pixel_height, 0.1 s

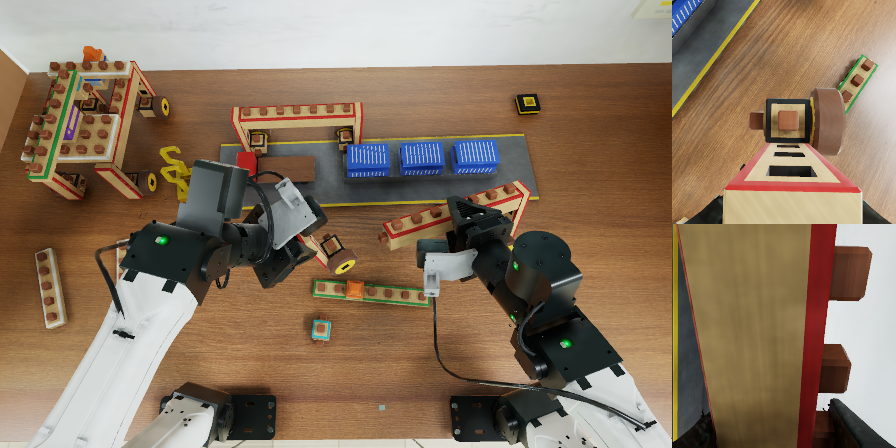R 172 576 237, -34 39 85, -6 -92 40, 43. L -56 586 191, 60 76 24, 50 -12 -86, 31. Camera 785, -1 93 36, 100 1 0

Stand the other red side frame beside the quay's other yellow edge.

R434205224520490493457 L315259190490504505469
